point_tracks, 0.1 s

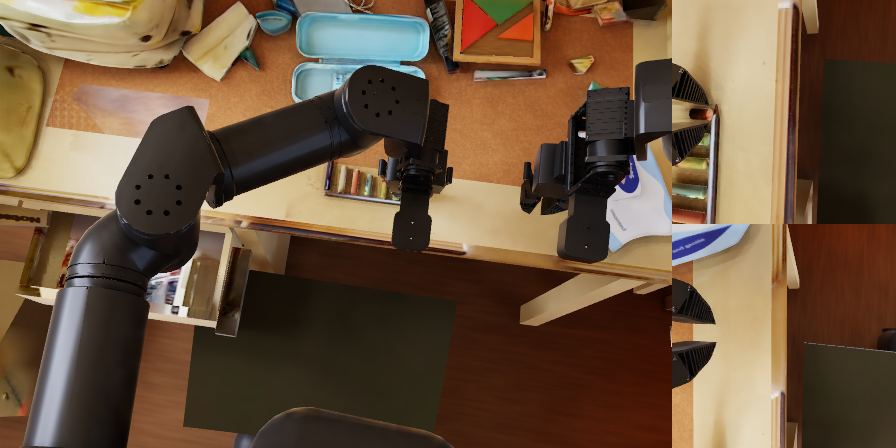R 290 -30 892, 0 28 96, -99 -14 4, 14. L 118 -53 986, 5 20 98, -99 -12 8, 14. Camera 950, 0 -28 -96
0: (568.6, 173.0, 0.776)
1: (550.7, 204.8, 0.891)
2: (526.5, 201.5, 0.892)
10: (416.2, 168.7, 0.869)
11: (399.7, 189.3, 0.988)
12: (421.2, 191.9, 0.985)

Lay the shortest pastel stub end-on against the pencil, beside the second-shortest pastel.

0: (568.6, 173.0, 0.776)
1: (551.0, 204.8, 0.891)
2: (526.3, 201.4, 0.892)
10: (416.5, 167.9, 0.865)
11: (399.6, 188.6, 0.984)
12: (421.7, 191.2, 0.981)
